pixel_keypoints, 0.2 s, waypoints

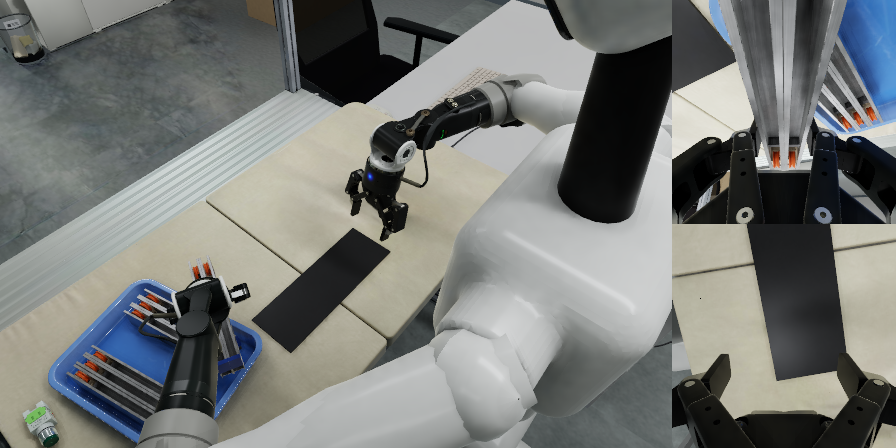R 69 7 996, -16 75 65, -64 -58 51, 89. L -232 153 880, -20 21 96, -92 29 -26, 43. Camera 881, 0 -66 -75

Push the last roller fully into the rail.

R545437500551529498515482502 L355623486350634488361626479
